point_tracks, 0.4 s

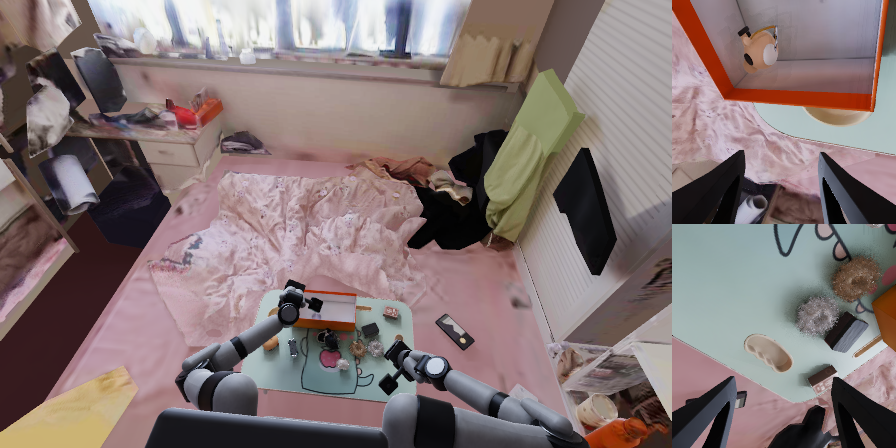R 195 435 1074, -15 36 92, -72 -68 15, 60. L -172 276 1236, -24 32 92, -32 87 -39, 46. Camera 1197, 2 -71 -71
0: (410.4, 360.6, 0.963)
1: (406.5, 369.3, 1.068)
2: (387.8, 350.7, 1.080)
10: (293.3, 294.7, 1.126)
11: (286.0, 307.7, 1.223)
12: (292.7, 290.5, 1.249)

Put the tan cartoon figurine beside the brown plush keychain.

0: (411.2, 359.4, 0.964)
1: (407.3, 368.8, 1.068)
2: (388.4, 349.8, 1.081)
10: (306.3, 288.5, 1.164)
11: (298.4, 301.5, 1.261)
12: (302.3, 284.8, 1.285)
